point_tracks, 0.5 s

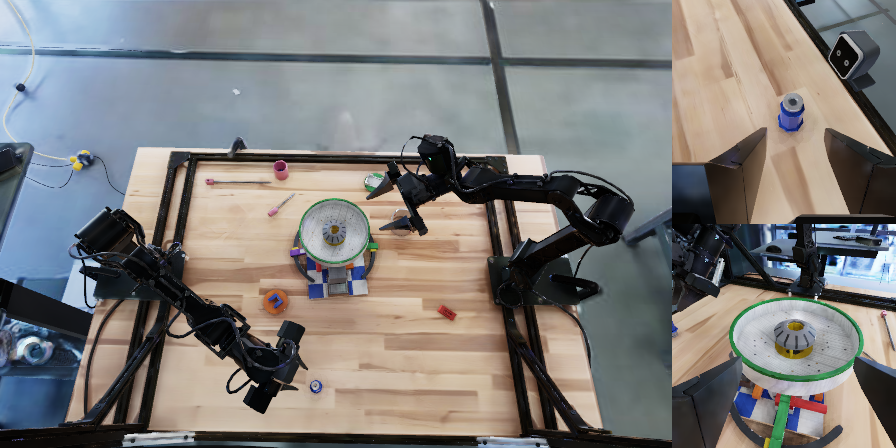R 97 -28 940, -89 42 17, -33 -86 38, 78. L -83 336 883, 63 57 52, -42 82 -39, 41. Camera 1024, 1 -42 -91
0: (425.4, 190.0, 0.920)
1: (385.5, 230.5, 0.922)
2: (370.0, 194.6, 0.959)
10: (258.0, 355.2, 0.820)
11: (291.8, 390.5, 0.871)
12: (304.4, 363.7, 0.895)

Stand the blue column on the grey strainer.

0: (425.4, 190.0, 0.920)
1: (385.6, 230.7, 0.921)
2: (369.9, 194.4, 0.959)
10: (272.0, 335.8, 0.836)
11: (292.1, 380.5, 0.879)
12: (312.3, 360.5, 0.897)
